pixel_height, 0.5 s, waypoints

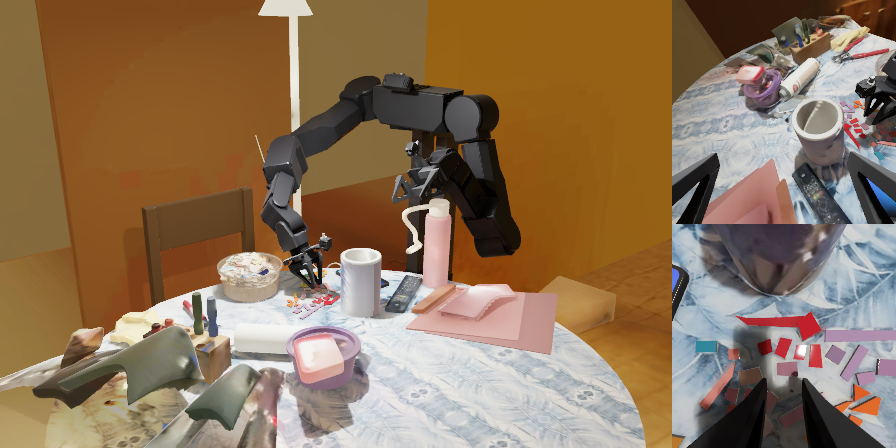R -56 770 1653, 41 87 -26, -55 1 -84, 27. L 187 527 1645, -62 39 -68, -61 31 73, 99. Camera 811, 0 34 94, 100 0 0

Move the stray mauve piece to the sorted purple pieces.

R316289025499501500501
